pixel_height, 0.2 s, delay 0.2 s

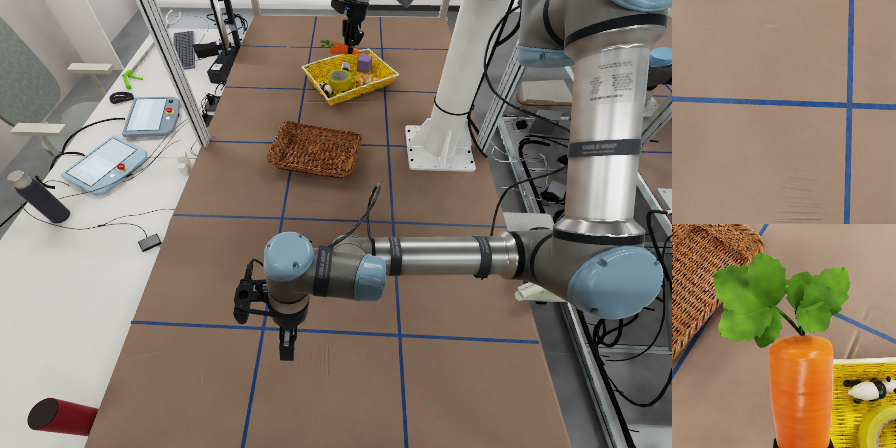R 43 726 1382, -22 97 -14, -43 4 90, 30. L -110 764 241, -10 99 -8, 0 8 100, 88. Camera 1003, -1 82 58, 100 1 0

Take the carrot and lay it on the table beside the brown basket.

R337044335498471510470
